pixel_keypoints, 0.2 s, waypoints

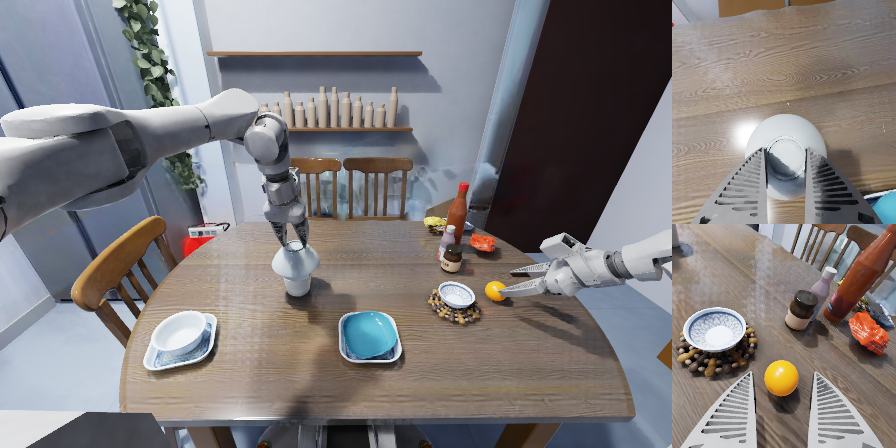R 496 168 771, -35 34 87, 70 -52 49, 75. L -120 54 786, 5 69 72, 99 8 -14, 51. Base. Camera 592, 0 -88 -47

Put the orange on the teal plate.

R719578501666605498681572503 L451483500464528504454527496 B500500500
